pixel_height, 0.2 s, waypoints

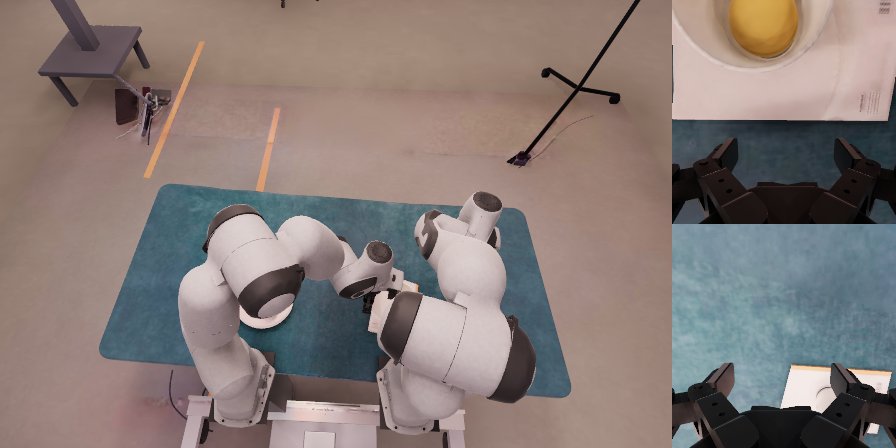R 359 1025 500, 0 100 0, -16 0 -99, 85. L 112 1165 439, 0 100 1, -22 0 -98, 85. Camera 1205, 0 85 53, 100 0 0

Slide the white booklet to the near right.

R451262179500500500499 L368289084499500500499
